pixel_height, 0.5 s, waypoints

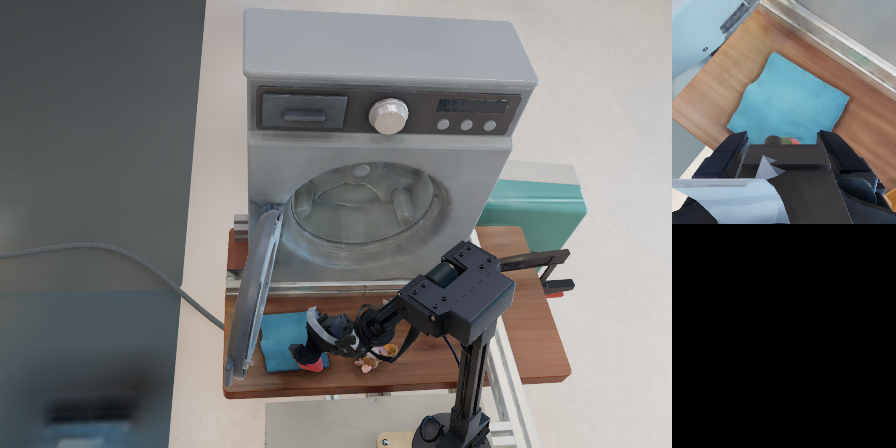R 57 841 418, -33 86 39, 75 -2 67, 48. Camera 922, 9 78 61, 99 -11 0

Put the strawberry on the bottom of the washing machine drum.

R310359030501489495500
